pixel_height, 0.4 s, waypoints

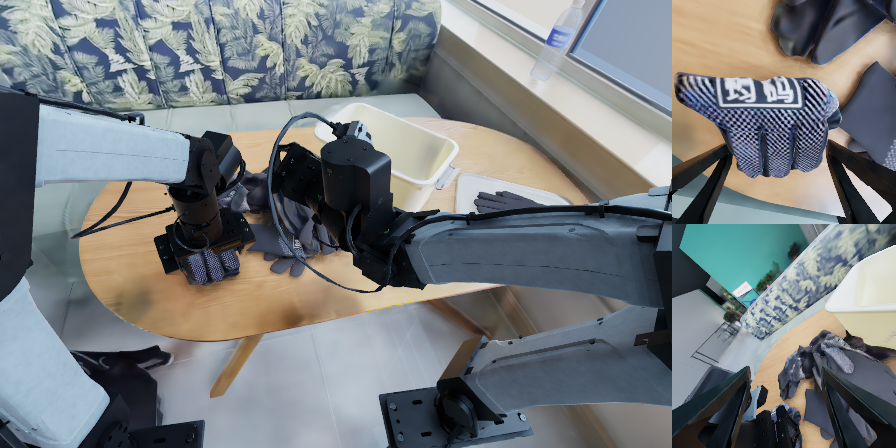R -31 330 428, -43 17 88, 73 64 24, 76. L -183 504 360, -7 99 10, 86 1 52, 98. Camera 544, 6 74 67, 100 -8 0

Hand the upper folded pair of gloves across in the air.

R299162214500500500501 L211259040500500500467
